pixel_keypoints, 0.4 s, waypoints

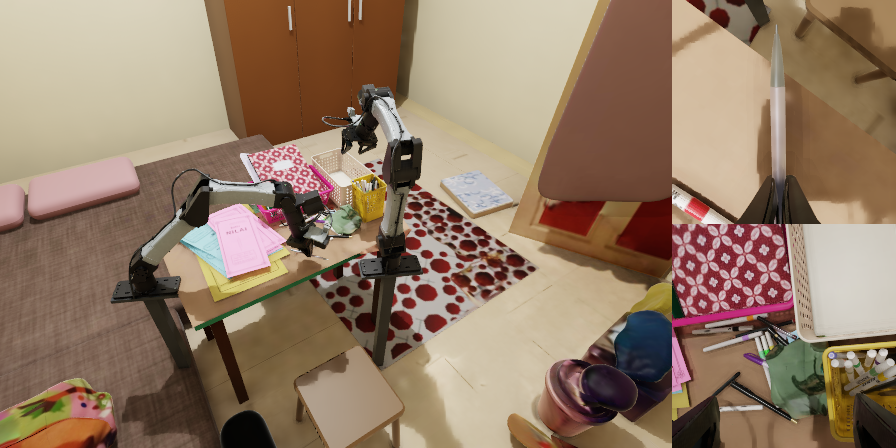R 56 -259 1332, -38 51 77, 88 -6 48, 68. L -91 97 1274, 26 78 57, -37 62 -69, 6. Camera 951, 0 -76 -65

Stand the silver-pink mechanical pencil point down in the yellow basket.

R505362501478400474493405481 L447476445458519461462514452
